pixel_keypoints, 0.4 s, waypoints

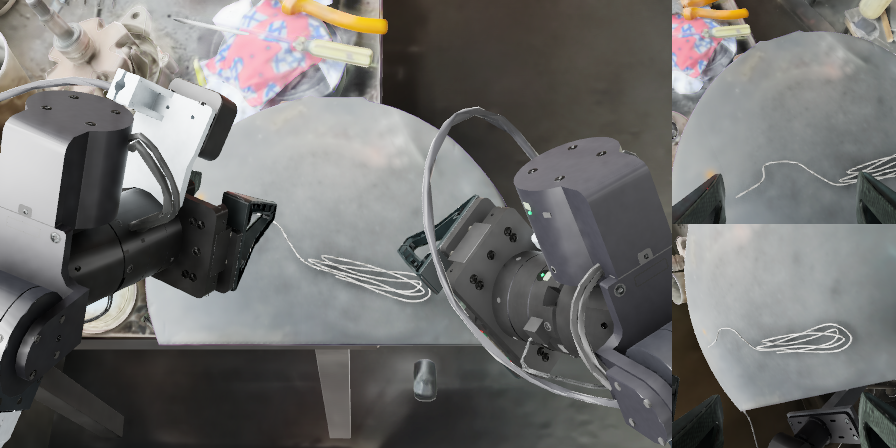R 78 38 641, -49 -8 87, 64 65 42, 67. L -83 -19 665, 47 -26 84, 86 35 -37, 66. Camera 897, -2 -37 -93

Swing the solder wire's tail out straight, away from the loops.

R730608491558489481656642503 L281521476463491464333409487
